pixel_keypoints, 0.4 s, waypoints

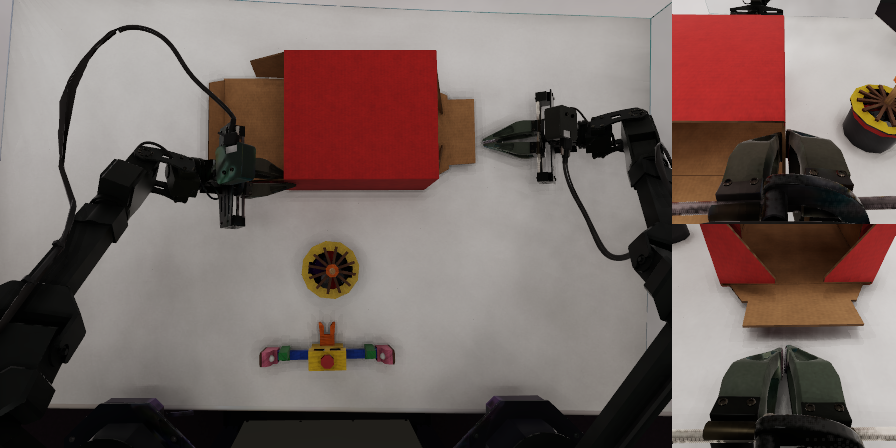R 273 -141 857, -88 2 48, 1 -100 7, 0. L -77 -65 775, 84 4 54, 0 100 -7, 3. Camera 854, 1 -7 -100

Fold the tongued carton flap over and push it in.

R705363492631386494631369494 L376427504450445505450427504
